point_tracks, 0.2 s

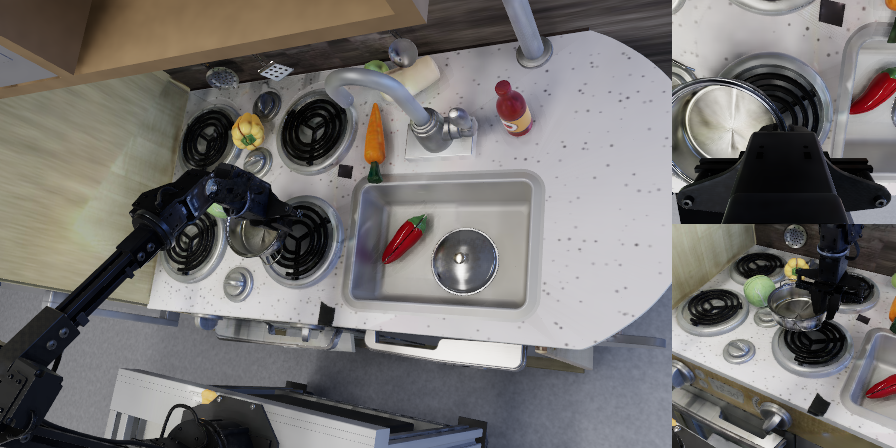R -74 -3 775, 48 25 84, 87 -3 -49, 8. Camera 765, -47 -25 -85
0: (223.2, 195.9, 0.674)
1: (272.2, 221.9, 0.782)
2: (289.6, 221.3, 0.768)

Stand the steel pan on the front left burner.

0: (197.2, 208.4, 0.680)
1: (251.9, 231.8, 0.786)
2: (263.6, 232.9, 0.776)
